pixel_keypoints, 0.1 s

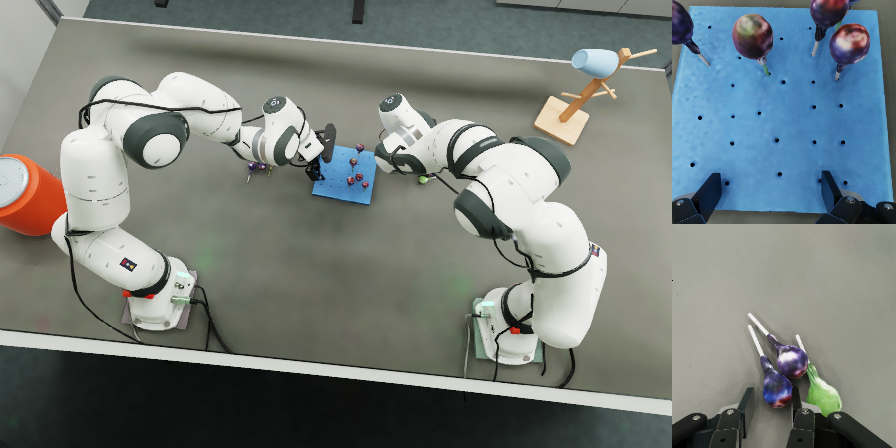R 292 -191 1339, 42 39 82, 4 89 -45, 34. L -41 -192 1332, 35 36 86, -14 93 -34, 85. Camera 1206, 2 -34 -94

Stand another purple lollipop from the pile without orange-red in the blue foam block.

R580390498588411496590426500 L474388500486435502489398499
